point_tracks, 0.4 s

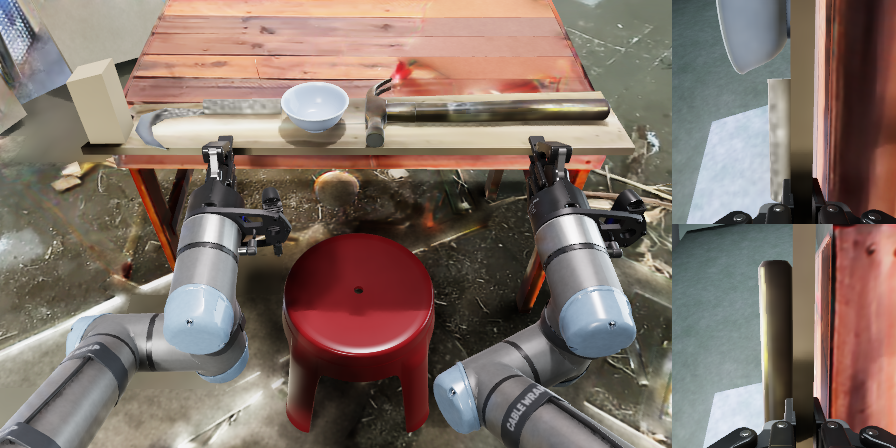R 295 -113 823, 1 -74 67, 2 67 74, 14. L -162 -115 832, -2 -75 66, 1 66 75, 14. Camera 1119, -1 -66 -75
0: (556.9, 206.1, 0.743)
1: (539.5, 137.9, 0.810)
2: (533.7, 155.8, 0.836)
10: (217.3, 205.2, 0.753)
11: (228.5, 155.3, 0.845)
12: (224.9, 137.7, 0.819)

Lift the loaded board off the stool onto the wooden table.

0: (551.6, 190.8, 0.763)
1: (533.8, 129.0, 0.835)
2: (530.4, 139.6, 0.850)
10: (220.6, 190.2, 0.772)
11: (230.5, 139.6, 0.860)
12: (228.5, 129.3, 0.845)
